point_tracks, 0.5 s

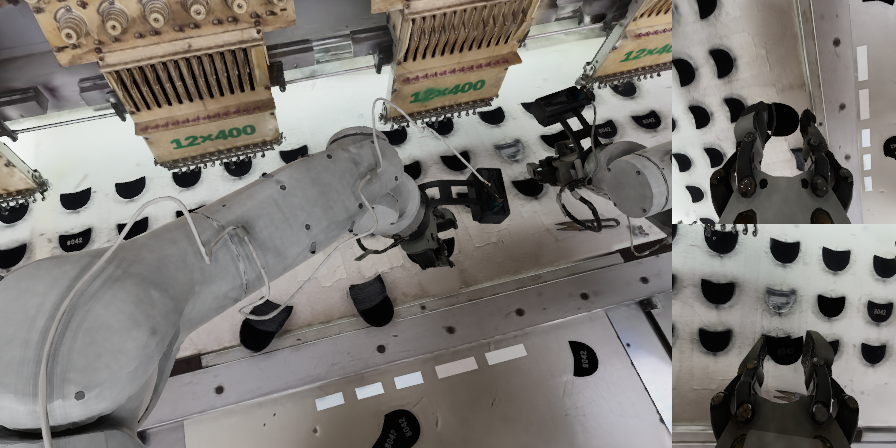R 359 -104 783, -15 -21 97, 94 -35 7, 49. L 160 34 684, 55 33 77, 5 91 -42, 43. Camera 697, 0 -47 -89
0: (592.6, 169.7, 0.667)
1: (526.1, 170.2, 0.781)
2: (562.6, 156.5, 0.785)
10: (407.8, 219.8, 0.592)
11: (445.4, 266.0, 0.670)
12: (439.2, 227.4, 0.697)

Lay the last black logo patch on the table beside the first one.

0: (630.1, 199.6, 0.634)
1: (549.2, 202.8, 0.741)
2: (579.0, 181.7, 0.753)
10: (401.8, 225.5, 0.587)
11: (454.5, 263.6, 0.656)
12: (446.0, 226.0, 0.681)
